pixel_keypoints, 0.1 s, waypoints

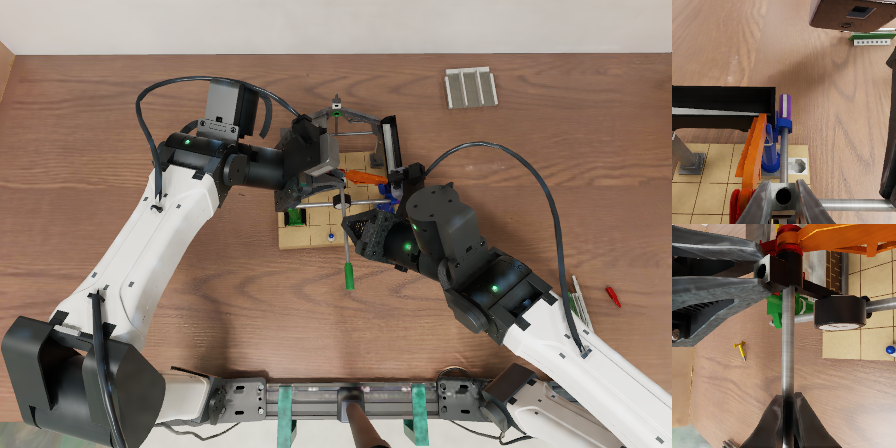R 22 -1 603, -68 -27 68, 65 19 73, 5. L 1 -68 609, 86 9 50, 10 94 -34, 12. Camera 784, 0 -33 -94

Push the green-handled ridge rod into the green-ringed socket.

R579531502510492503517497497 L427417495503444499502427492
